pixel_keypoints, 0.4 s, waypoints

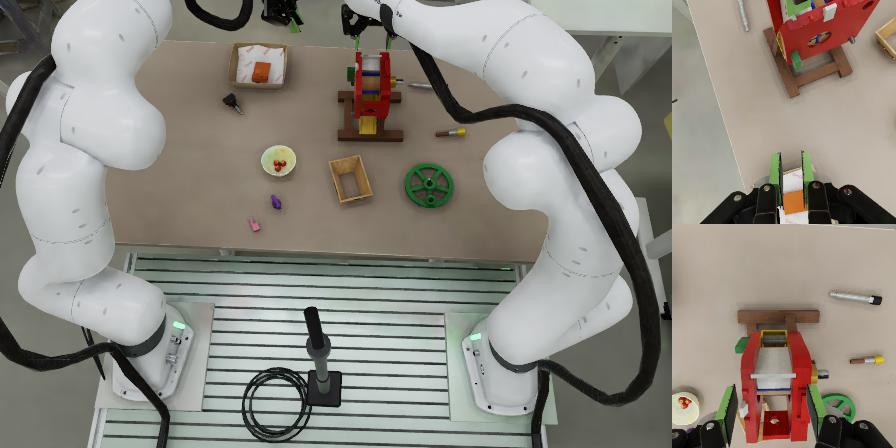R 79 -392 1084, -2 38 92, 100 1 1, 64. L -91 -447 1112, 42 45 79, -30 89 -34, 21. Camera 1076, 1 -38 -92

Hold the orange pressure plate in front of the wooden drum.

R541167500518232500553233500 L430185536437250551442223549
